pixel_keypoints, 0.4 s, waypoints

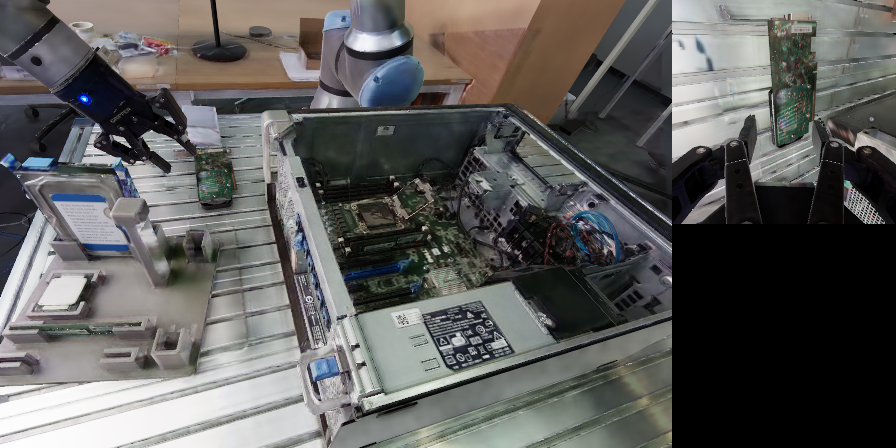R -266 -112 548, 43 50 76, 86 -48 -17, 52. Camera 418, 12 -68 -72

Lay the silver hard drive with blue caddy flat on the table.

R286262432316384433359361463
